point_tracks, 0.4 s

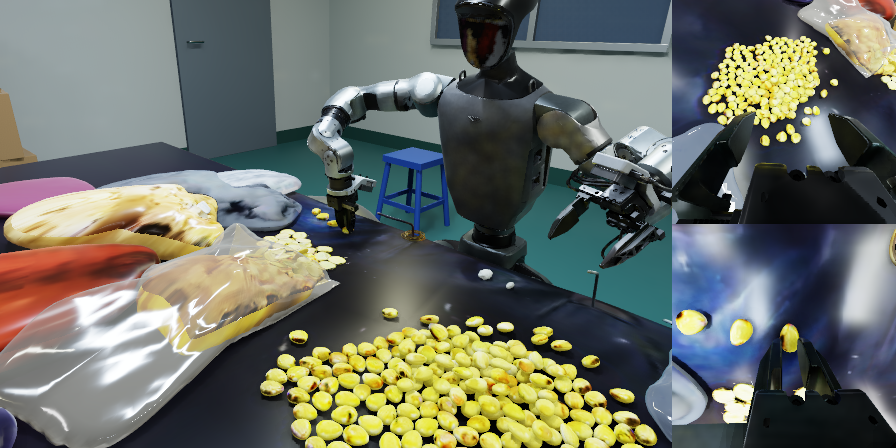R 23 9 1079, 12 86 49, 68 29 -67, 15. L 326 30 644, -76 65 -3, -37 -40 84, 82. Camera 438, 0 -92 -38
0: (340.2, 179.3, 1.020)
1: (340.9, 225.6, 1.091)
2: (351.8, 230.2, 1.067)
10: (645.6, 188.4, 0.647)
11: (550.7, 230.6, 0.687)
12: (611.5, 264.2, 0.601)

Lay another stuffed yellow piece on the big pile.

0: (349.8, 152.6, 0.977)
1: (345.1, 207.5, 1.027)
2: (356.0, 210.6, 1.004)
10: (645.6, 188.4, 0.647)
11: (550.7, 230.5, 0.687)
12: (611.4, 264.1, 0.601)
